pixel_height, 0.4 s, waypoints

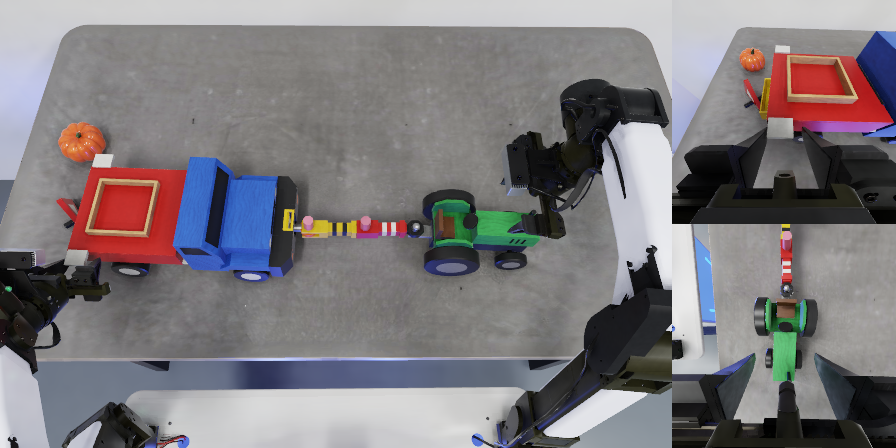R 279 665 328, -27 96 1, 3 0 100, 80. L -410 733 253, 6 65 75, 100 -5 -3, 48. Camera 835, 1 91 41, 100 -1 0

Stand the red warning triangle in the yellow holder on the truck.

R511206171500500500499 L067275130500500501501
